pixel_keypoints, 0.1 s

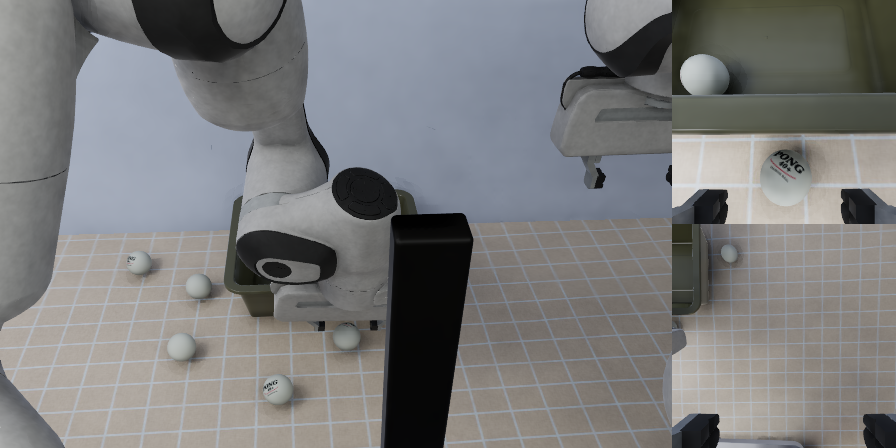R 327 -52 695, 0 81 59, 100 -4 5, 78. L 16 137 884, -5 60 80, 100 -1 6, 64. Camera 706, 0 -79 -61

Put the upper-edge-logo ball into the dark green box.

L517597529541661526481663526
